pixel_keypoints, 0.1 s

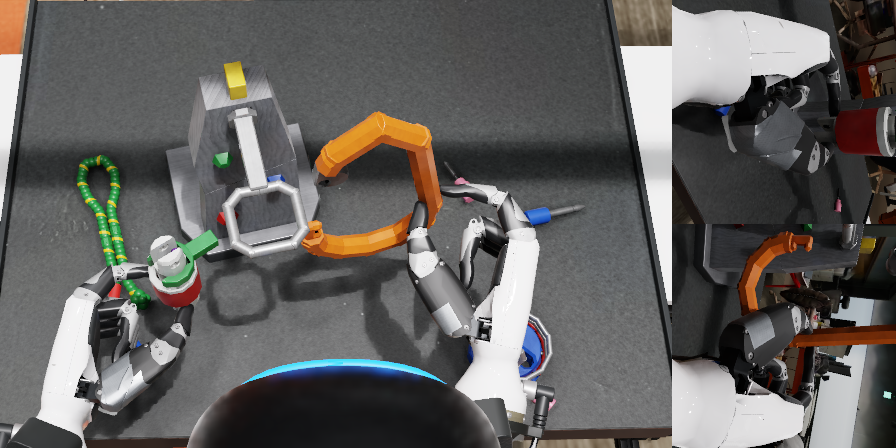R 73 -20 721, -61 -79 5, 79 -61 9, 14, tips 5 86 180, -5 118 177, -14 82 116, -32 84 115, -51 89 116. L -130 58 780, 83 -53 20, 56 74 -37, 28, tips -3 -79 182, -12 -124 179, -21 -81 116, -38 -83 114, -56 -87 113. Camera 861, 3 -42 -91

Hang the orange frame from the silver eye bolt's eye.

R675652498566479499587454497t500500500i500501500m500500500 L214727500348620507336591494i500501500
